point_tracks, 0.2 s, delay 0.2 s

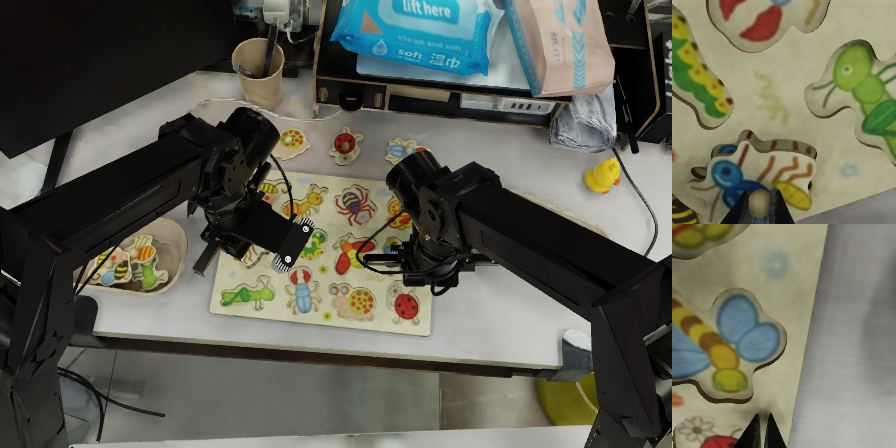R 120 76 877, -2 41 91, 100 0 2, 0. L -126 20 885, 5 39 92, -49 81 -32, 11. Camera 850, 2 -40 -91
0: (438.7, 246.9, 0.767)
1: (416.7, 280.2, 0.876)
2: (431.3, 280.2, 0.877)
10: (226.0, 201.2, 0.774)
11: (238.0, 247.7, 0.880)
12: (250.1, 229.1, 0.890)

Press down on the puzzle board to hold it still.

0: (439.3, 252.6, 0.775)
1: (419.1, 287.4, 0.883)
2: (433.7, 287.2, 0.883)
10: (231.0, 205.3, 0.778)
11: (244.3, 247.8, 0.885)
12: (252.1, 235.9, 0.891)
